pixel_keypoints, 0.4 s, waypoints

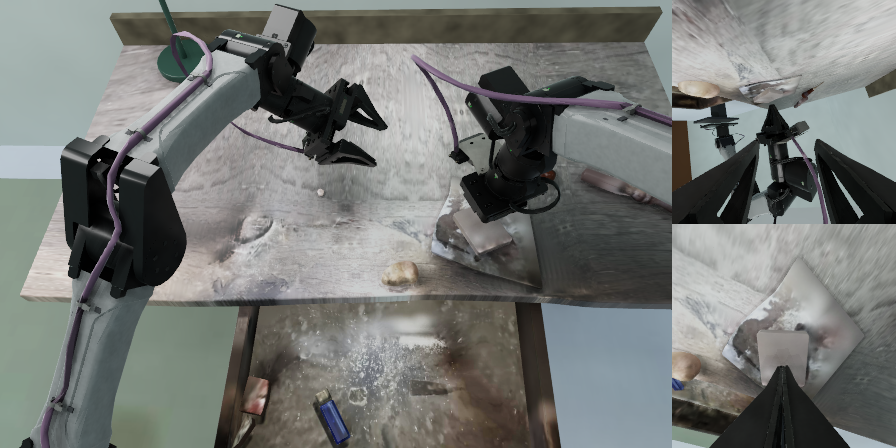R 229 -18 710, 0 41 91, 92 -37 17, 0. L 55 -120 685, 85 37 37, 28 -92 27, 56. Camera 672, -5 -50 -86

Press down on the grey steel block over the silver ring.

R674430514643492512654485512 L466324500544345501531415499
